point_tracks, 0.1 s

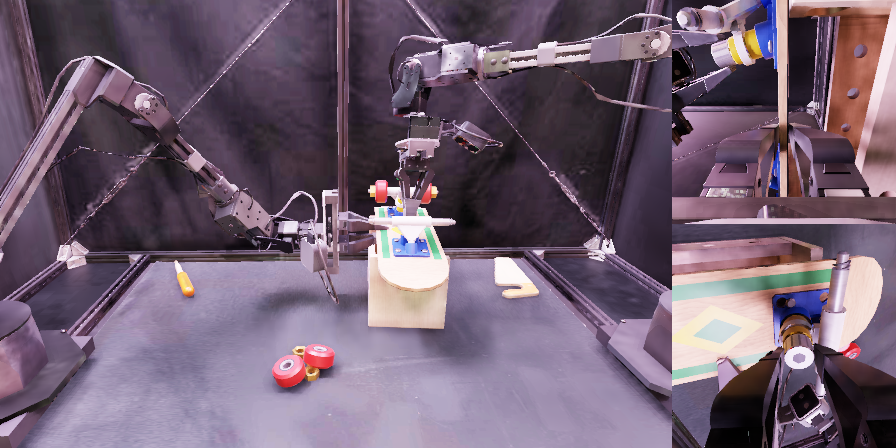R 122 -24 703, -3 100 9, -5 9 -99, 20. L 84 13 780, 100 1 -5, 1 94 35, 7. Camera 409, 0 -94 -34
0: (414.9, 133.7, 0.692)
1: (409.8, 208.3, 0.723)
2: (412.7, 209.7, 0.683)
10: (316.3, 230.7, 0.786)
11: (382.7, 238.0, 0.785)
12: (383.1, 224.1, 0.775)

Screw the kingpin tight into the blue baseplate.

0: (415.2, 133.3, 0.692)
1: (409.6, 207.6, 0.729)
2: (413.3, 209.4, 0.679)
10: (316.3, 230.7, 0.786)
11: (382.7, 236.3, 0.783)
12: (383.0, 225.9, 0.777)
